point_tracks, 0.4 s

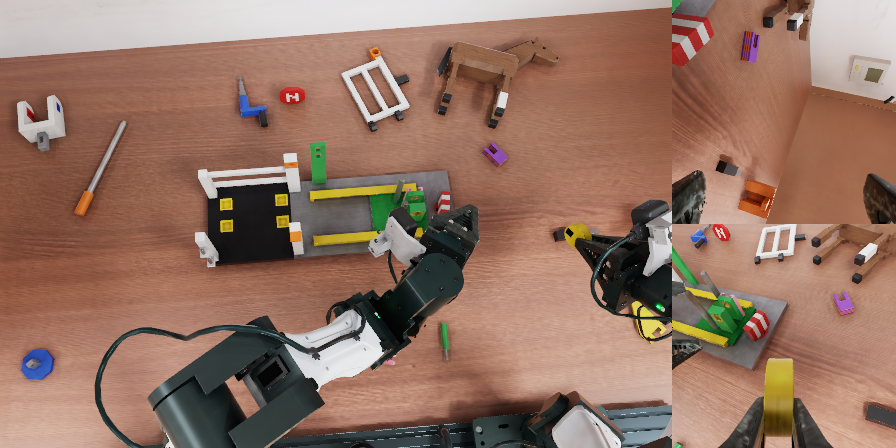R 342 27 752, -51 -49 71, 85 -38 36, 11. L 183 6 816, 54 -61 58, 13 -62 -77, 71. Camera 910, 1 -33 -94
0: (671.5, 294.7, 0.667)
1: (580.3, 248.2, 0.747)
2: (596.2, 239.2, 0.758)
10: (424.0, 282.9, 0.746)
11: (470.4, 208.2, 0.780)
12: (451.5, 246.6, 0.851)

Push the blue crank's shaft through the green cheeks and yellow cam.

0: (712.4, 325.5, 0.617)
1: (628.7, 261.6, 0.708)
2: (642.0, 257.4, 0.712)
10: (421.3, 242.1, 0.738)
11: (467.1, 170.3, 0.779)
12: (436.4, 207.9, 0.850)
